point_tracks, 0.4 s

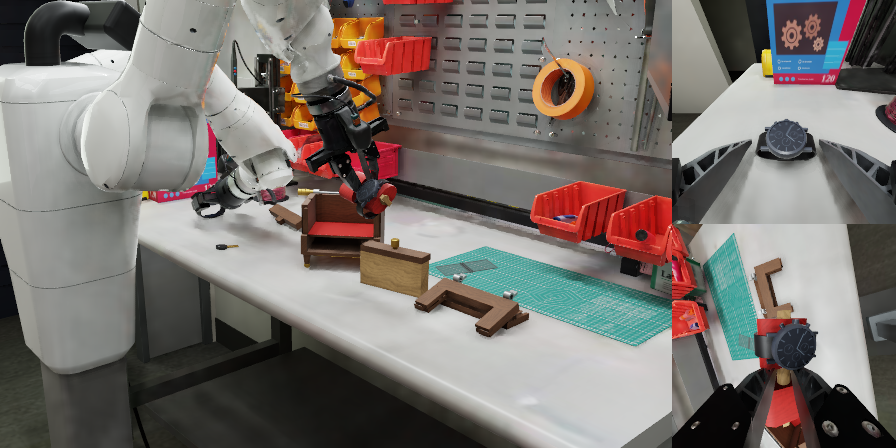R 49 -57 1194, 38 82 42, -82 51 -25, 16. L -298 -39 1738, -55 31 77, 77 -17 62, 82. Camera 471, 0 -96 -28
0: (338.4, 125.8, 1.143)
1: (374.5, 184.3, 1.199)
2: (357.0, 195.0, 1.190)
10: (234.5, 190.7, 1.646)
11: (230.4, 204.6, 1.770)
12: (193.5, 211.3, 1.707)

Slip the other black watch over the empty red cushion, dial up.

0: (338.6, 125.8, 1.143)
1: (370.8, 186.6, 1.196)
2: (360.9, 192.6, 1.191)
10: (233.8, 192.1, 1.648)
11: (230.0, 205.8, 1.773)
12: (192.7, 212.4, 1.709)
